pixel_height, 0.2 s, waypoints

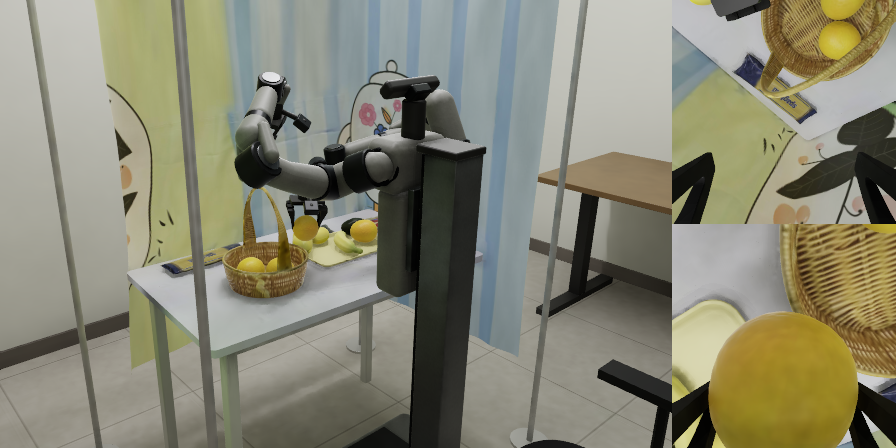R -94 687 1858, -7 100 0, -98 -7 -17, 74. L -193 405 1752, -21 95 25, -15 23 -96, 89. Camera 826, 0 34 94, 100 0 0

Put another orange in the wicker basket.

R287226151504487505494 L266144421
